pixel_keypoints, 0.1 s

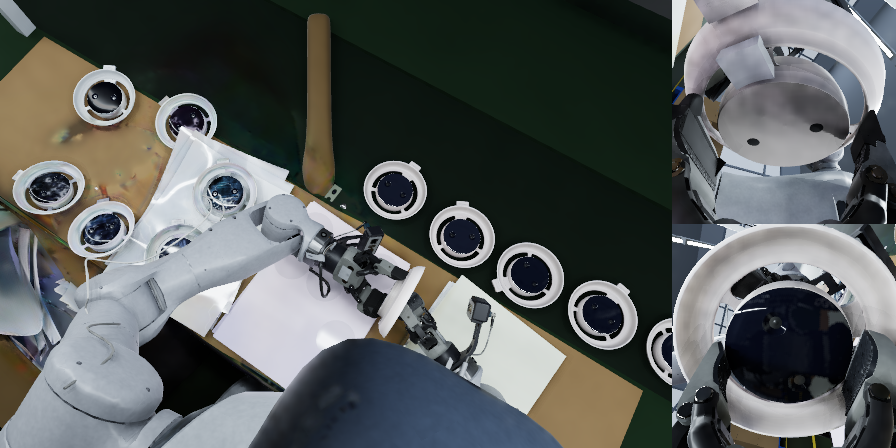R 117 139 869, -60 -79 12, 18 1 98, 87. L 105 127 873, 85 51 -15, 27 -66 -70, 96. Camera 1064, 0 -31 -95

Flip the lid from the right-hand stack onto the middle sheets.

R605694500562618522565610480 L502553498565586516550621483
